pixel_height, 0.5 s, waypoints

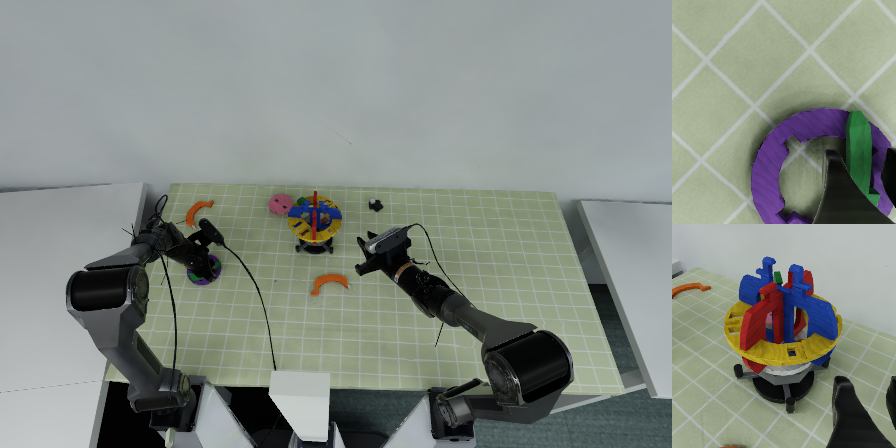R 88 770 469, -51 34 79, 84 0 54, 22. L -320 918 466, 18 97 18, 68 1 -74, 26. Camera 944, 2 83 55, 100 -2 0

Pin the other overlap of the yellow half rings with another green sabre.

R366239174500500500501 L211268023501500500501
